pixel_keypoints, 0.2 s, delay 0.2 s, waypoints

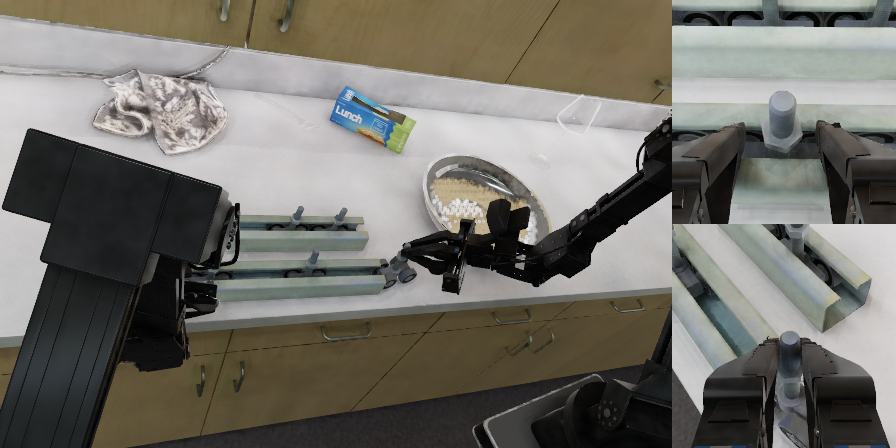R 128 45 856, -92 -12 38, 37 -63 68, 11. L -271 75 730, -35 -34 87, 93 1 38, 40. Camera 710, 30 -61 -73

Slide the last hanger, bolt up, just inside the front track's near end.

R635548497566537507569526498 L322648506339591506300593508
